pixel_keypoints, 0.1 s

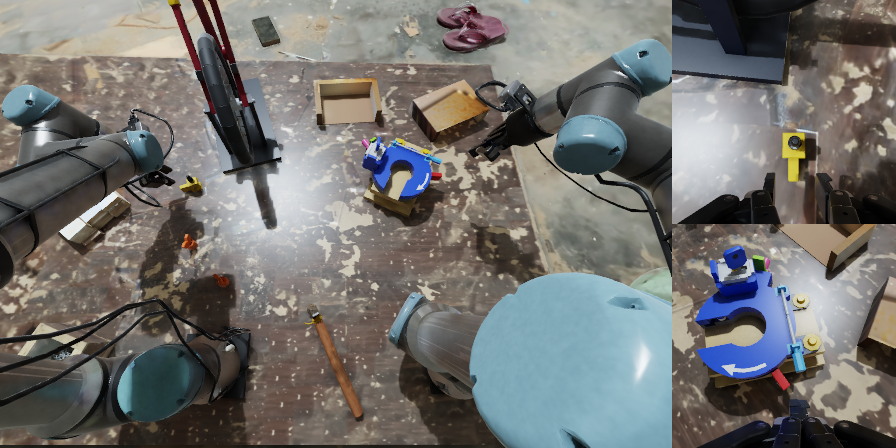R 342 -177 677, -29 14 95, 62 -73 30, 0. L -471 -134 773, 22 24 94, 40 86 -31, 37. Camera 780, 2 -36 -93

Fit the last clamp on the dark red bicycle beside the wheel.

R683359500636397498641387502 L295401509336446506332418509
